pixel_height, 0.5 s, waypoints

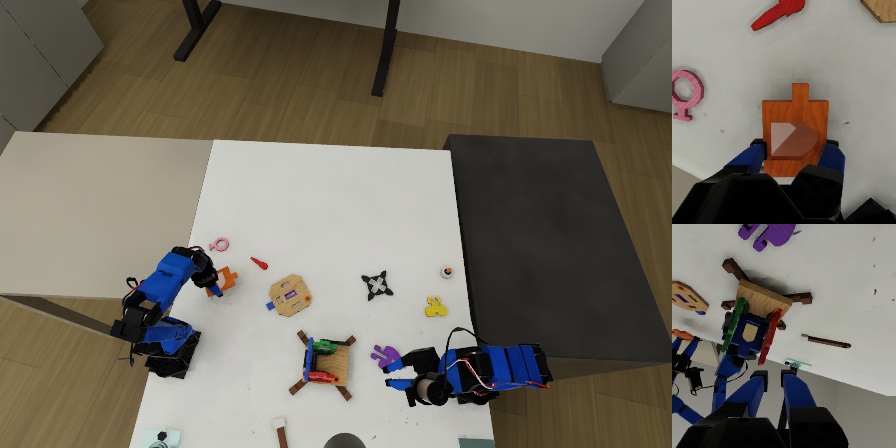R 117 679 51, -76 65 -4, 24 23 -94, 15. L -263 780 271, 2 100 9, 46 7 -88, 46. Camera 824, 2 88 47, 100 -2 0

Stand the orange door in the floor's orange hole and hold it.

R393380146 L234285075514496483455
